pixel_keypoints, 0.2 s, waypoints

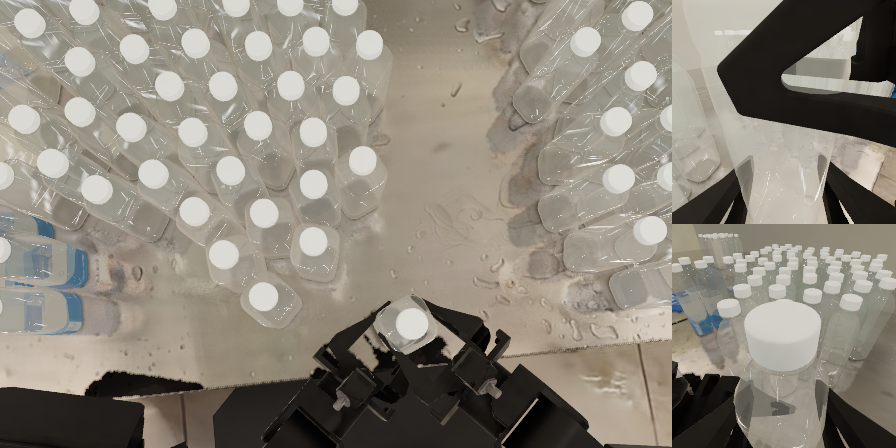R 69 99 672, -73 -59 36, 66 -74 12, 47. L 72 112 744, 65 -73 21, 75 65 -11, 49. Camera 872, 0 -16 -99

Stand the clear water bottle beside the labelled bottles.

R666772499540699497595601502 L493777499583676500544624498
